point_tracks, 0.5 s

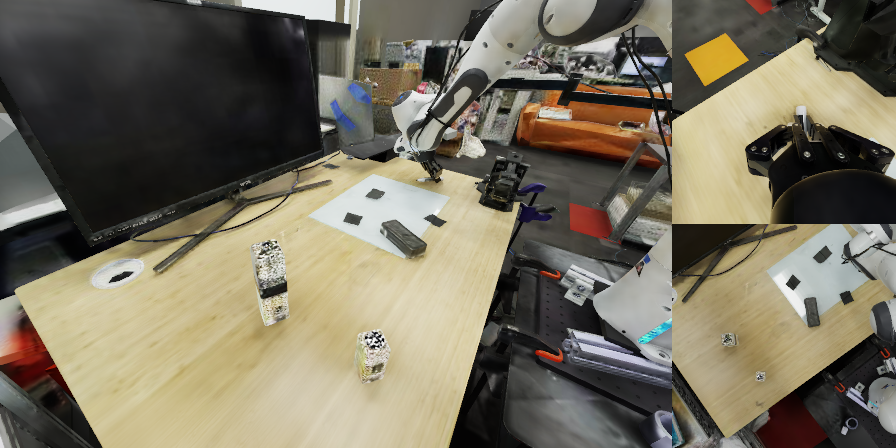R 378 -174 1025, 53 60 59, 26 55 -79, 17. Camera 424, 5 -83 -56
0: (425.2, 154.1, 0.954)
1: (433.2, 176.1, 1.040)
2: (438.6, 180.2, 1.010)

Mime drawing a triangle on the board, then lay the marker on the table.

0: (424.9, 153.9, 0.953)
1: (433.5, 177.4, 1.032)
2: (436.4, 179.6, 1.016)
